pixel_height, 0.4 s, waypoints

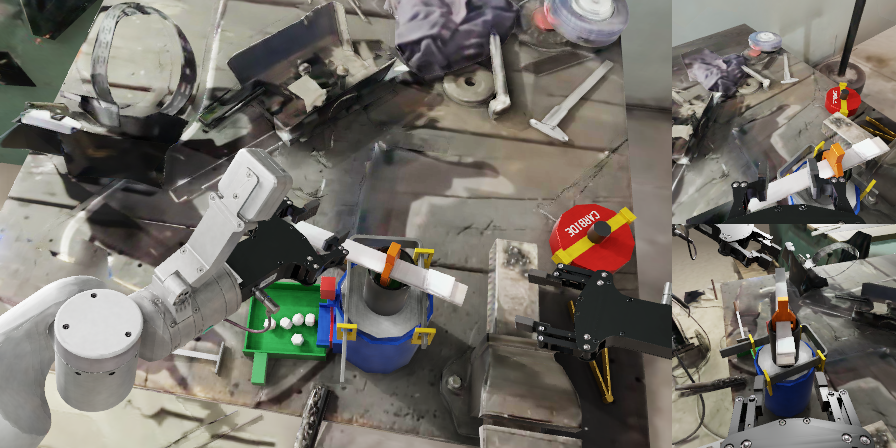R 207 583 216, -87 32 37, 40 1 92, 48. L -15 553 288, 64 42 65, 71 1 -70, 37. Camera 879, 0 89 46, 100 0 0

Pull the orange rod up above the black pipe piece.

R539302296500500500499 L301221327499507499501
